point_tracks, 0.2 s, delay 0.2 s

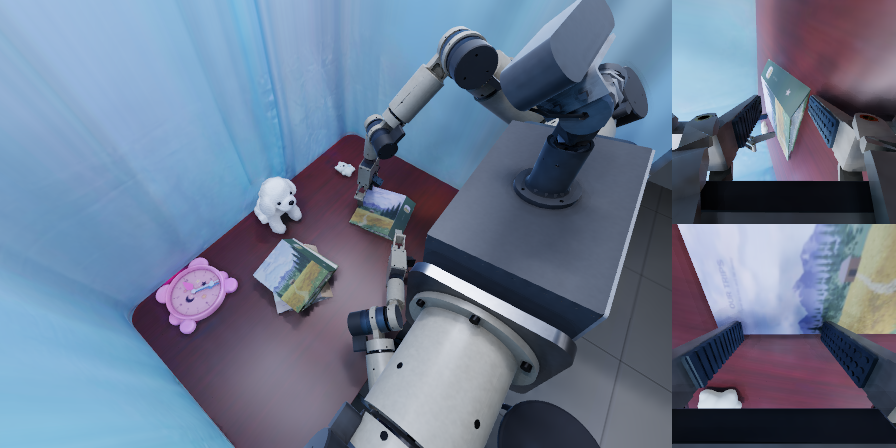R 106 -99 1040, 0 56 83, -46 74 -50, 76. L 193 51 905, 19 -52 83, -9 84 54, 50. Camera 821, 0 -56 -83
0: (368.0, 173.9, 0.940)
1: (370.1, 188.2, 1.064)
2: (359.6, 206.2, 1.016)
10: (396.1, 264.0, 0.805)
11: (394.3, 248.7, 0.924)
12: (398.8, 231.0, 0.885)

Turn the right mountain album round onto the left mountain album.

0: (368.1, 174.0, 0.941)
1: (369.3, 189.5, 1.061)
2: (360.5, 204.8, 1.021)
10: (395.9, 262.5, 0.810)
11: (394.1, 247.6, 0.930)
12: (398.6, 229.7, 0.891)
